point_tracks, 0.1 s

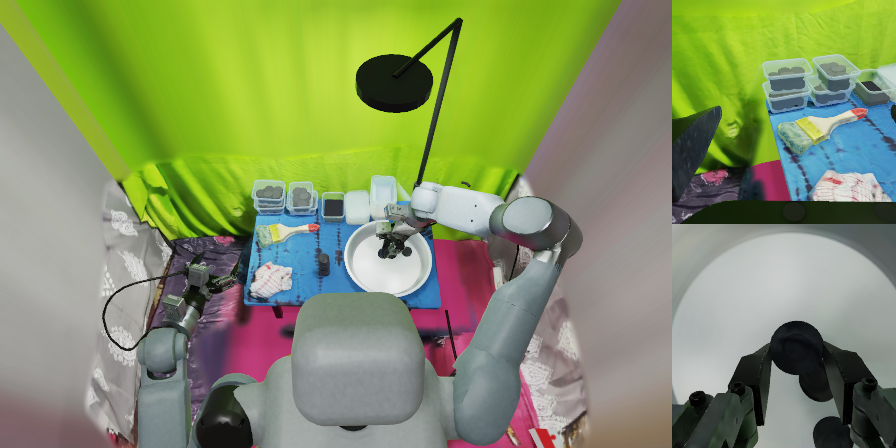R 157 92 1307, -30 52 80, -3 -84 54, 34. L -309 86 1098, 24 -65 72, 97 21 -14, 101. Camera 1216, -1 -54 -84
0: (400.1, 233.6, 1.211)
1: (385.0, 259.6, 1.292)
2: (383.5, 245.1, 1.321)
10: (201.6, 289.3, 1.012)
11: (243.6, 260.3, 1.090)
12: (202.2, 250.7, 1.106)

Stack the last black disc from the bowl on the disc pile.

0: (398.1, 233.6, 1.208)
1: (383.0, 258.7, 1.290)
2: (381.7, 246.1, 1.316)
